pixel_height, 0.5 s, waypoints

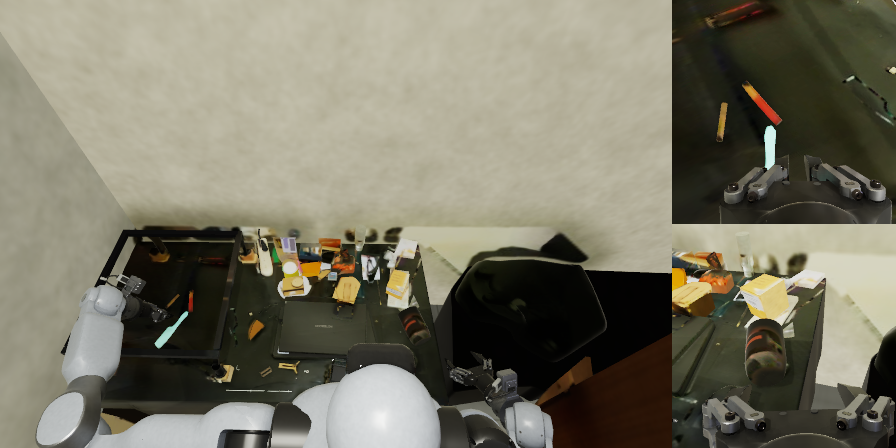R 389 1114 387, -21 60 77, 97 3 25, 90. L -574 1142 537, 19 93 32, 90 -3 -44, 17. Camera 1276, 0 77 64, 100 0 0

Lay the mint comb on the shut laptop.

L163321112496504505538
